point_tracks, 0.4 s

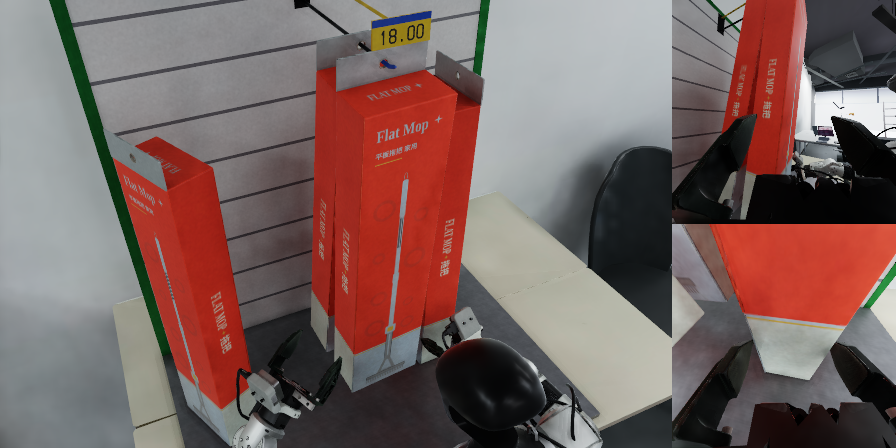R 230 240 1320, -54 -24 80, 82 -36 45, 82. L -30 199 941, 54 -83 14, 73 39 -56, 82. Camera 1104, -3 -79 -61
0: (479.2, 354.4, 1.224)
1: (422.1, 342.2, 1.297)
2: (456.0, 322.0, 1.343)
10: (275.1, 415.7, 0.925)
11: (340.7, 366.3, 0.913)
12: (294.8, 333.9, 0.970)

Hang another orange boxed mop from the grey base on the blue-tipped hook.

0: (462.4, 350.1, 1.237)
1: (413.0, 331.4, 1.328)
2: (452.1, 317.4, 1.358)
10: (275.2, 415.7, 0.925)
11: (340.8, 366.3, 0.913)
12: (294.9, 333.9, 0.969)
